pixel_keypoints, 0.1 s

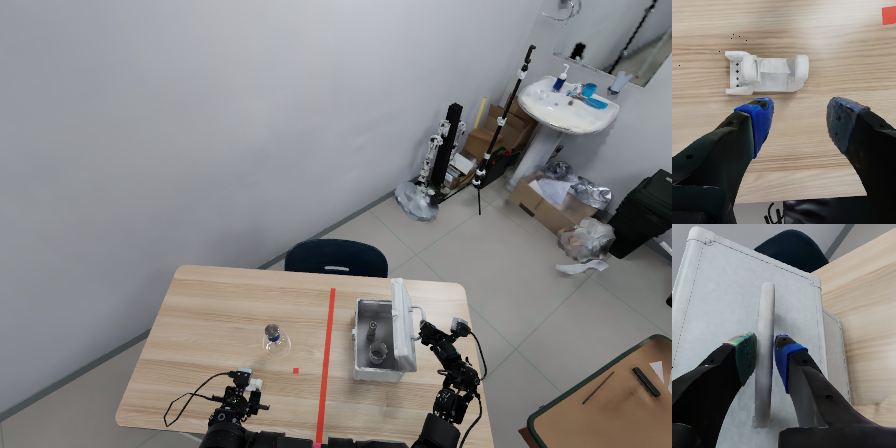R 270 302 1041, -29 -45 85, 74 46 49, 10. L -263 510 1047, 8 7 99, 99 13 -9, 35. Camera 1242, 1 -63 -78

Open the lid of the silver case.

R617695505593648506597651502 L400774500423750500407745500
